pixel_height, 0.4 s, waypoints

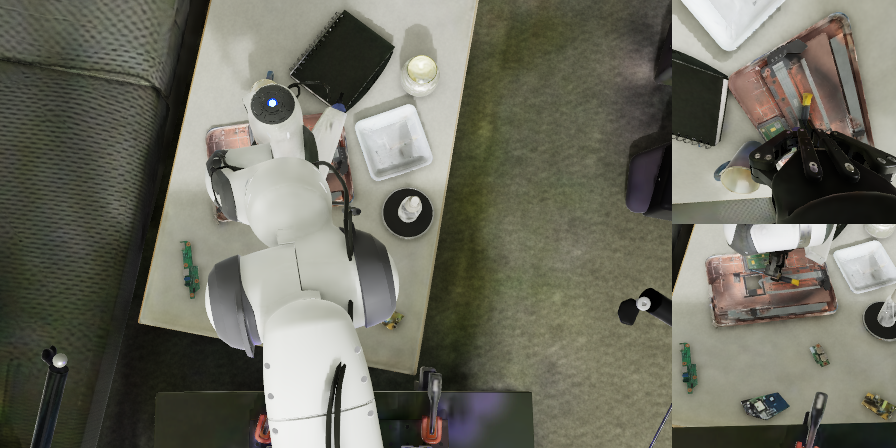R -100 1443 349, 0 100 0, -33 0 -94, 10. Camera 1470, 0 99 15, 100 0 0

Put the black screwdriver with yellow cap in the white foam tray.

R304150064500501499490
